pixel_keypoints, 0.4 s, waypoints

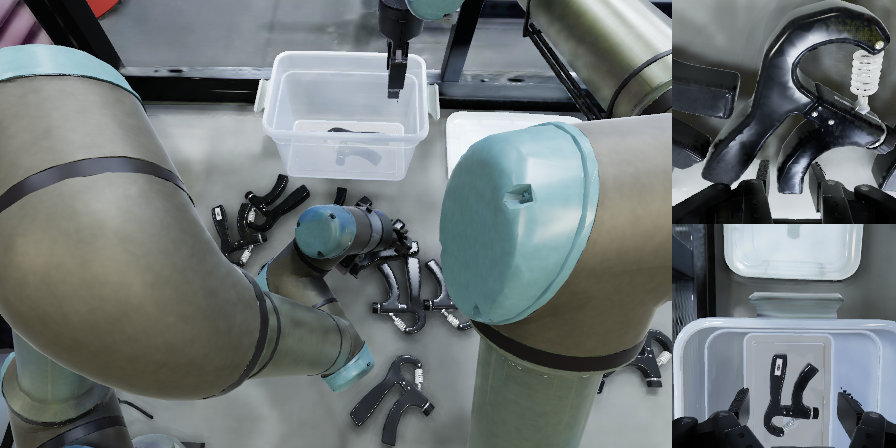R 109 -272 784, 2 48 88, -7 88 -48, 73. L 121 9 840, 45 -1 89, -70 -62 35, 35. Camera 765, -2 -48 -88

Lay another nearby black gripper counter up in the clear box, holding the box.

R564203500557265498557312502 L538509498555501492563510506
